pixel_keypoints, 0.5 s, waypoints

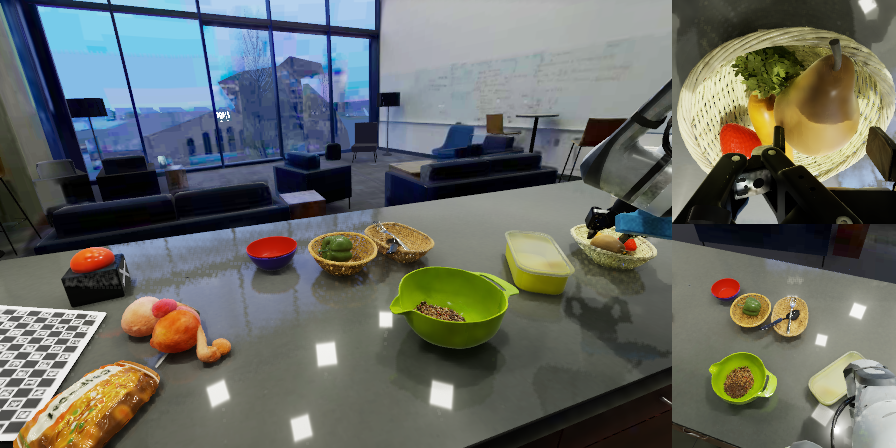R 694 35 833, 15 58 80, -94 -18 30, 63. Camera 416, -4 -94 -35

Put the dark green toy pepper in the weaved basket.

R816427422811486425757475437
